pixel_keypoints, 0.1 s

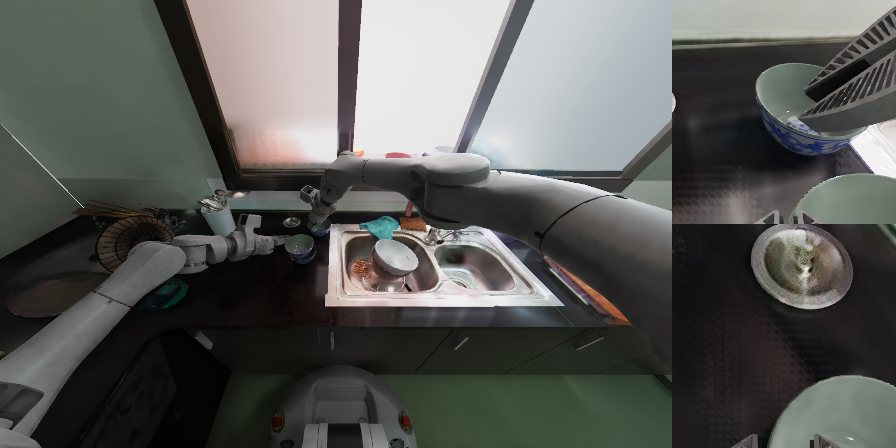R -107 5 845, -32 39 86, 55 -66 51, 21. L -194 57 750, 47 -3 88, 88 9 -46, 4. Base. Camera 615, 0 -78 -62

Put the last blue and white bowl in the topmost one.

R483485504473508500480497508 L429526505453522508451522501 B500500500
